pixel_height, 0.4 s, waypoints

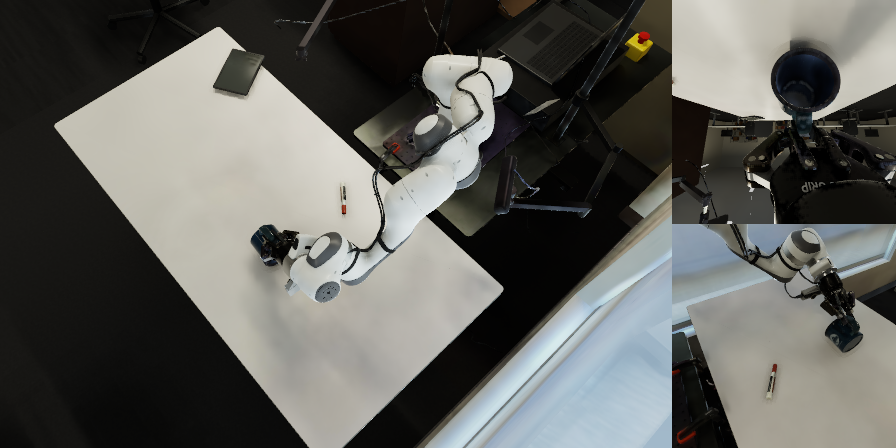R -197 1458 688, -52 50 69, -80 1 -61, 26. Camera 1587, 0 89 45, 100 0 0

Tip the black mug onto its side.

R270237124500500500474
